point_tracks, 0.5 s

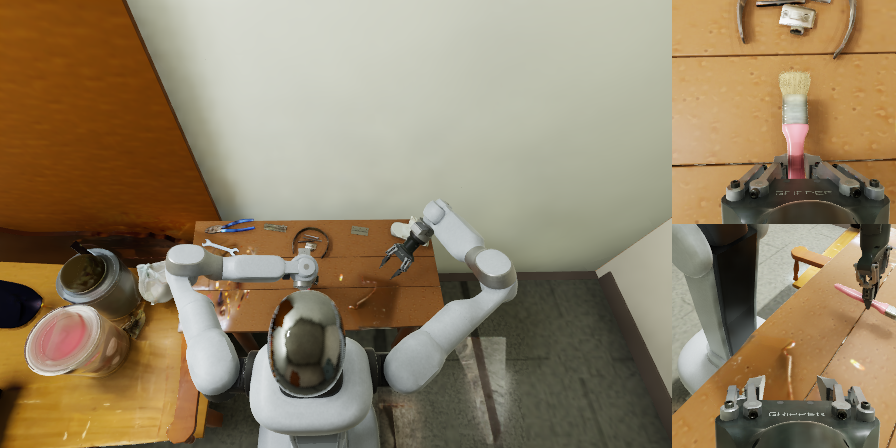R 189 182 1373, -58 74 35, -60 -67 43, 56. L -114 236 1456, -2 29 96, 100 0 2, 18. Camera 1391, 2 -54 -84
0: (406.8, 249.7, 1.330)
1: (393.0, 279.9, 1.356)
2: (379.6, 265.0, 1.389)
10: (305.9, 278.5, 1.342)
11: (312.3, 283.0, 1.457)
12: (302.8, 283.0, 1.456)

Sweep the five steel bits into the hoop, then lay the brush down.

0: (406.8, 249.7, 1.331)
1: (393.0, 279.9, 1.356)
2: (379.6, 265.1, 1.389)
10: (306.0, 280.2, 1.351)
11: (310.2, 284.6, 1.466)
12: (305.2, 284.5, 1.466)
